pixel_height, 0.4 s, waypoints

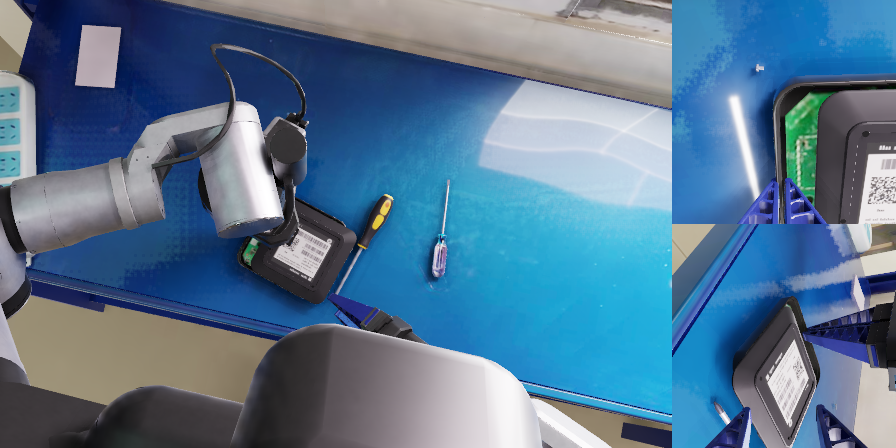R 2 1074 72, -73 45 52, -22 -87 44, 37. L -103 1119 181, 0 100 0, 88 0 -48, 6. Camera 1139, 0 99 16, 100 0 0

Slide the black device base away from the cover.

R322306049521486486494 L236227021500506500494
